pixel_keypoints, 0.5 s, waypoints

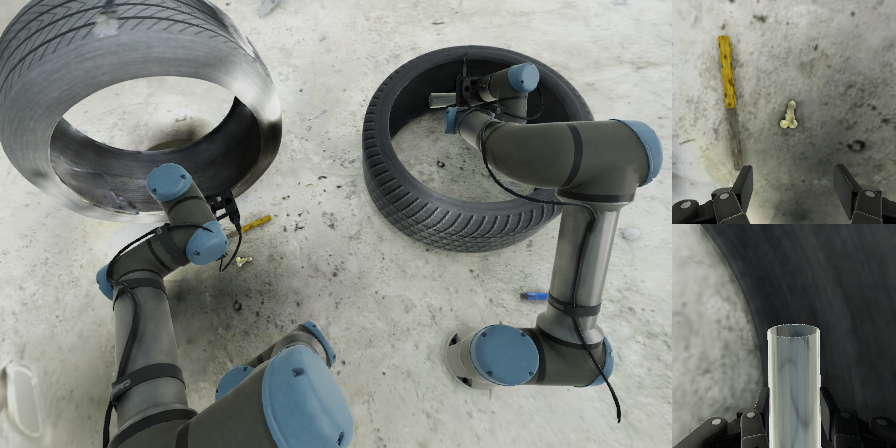R 399 -435 1181, -35 -16 92, -5 -98 -19, 44. L -312 51 908, 2 43 90, 41 82 -39, 70. Camera 994, -9 -39 -92

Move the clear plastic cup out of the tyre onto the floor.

R643308473617323472618311479 L368500500389552498380506502
